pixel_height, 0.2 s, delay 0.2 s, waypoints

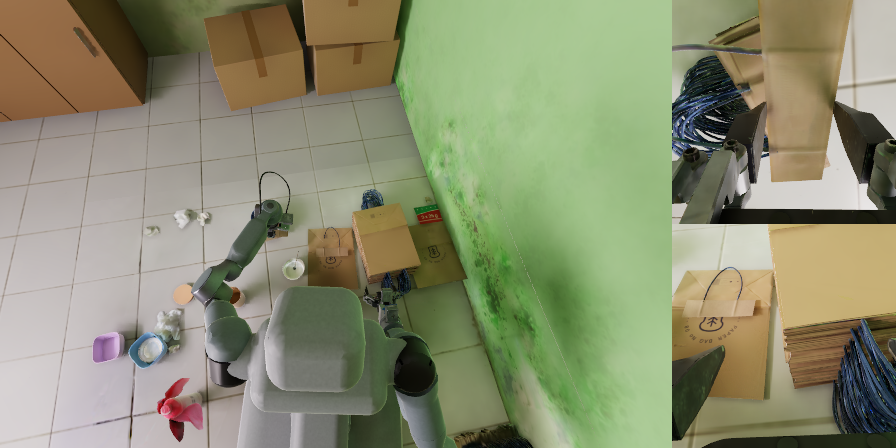R 198 1321 300, -9 59 80, 99 0 11, 101. L -278 1418 571, -15 98 13, -1 12 -99, 44. Camera 1550, 2 92 40, 100 -2 0

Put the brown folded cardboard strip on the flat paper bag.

L278234132500536500494
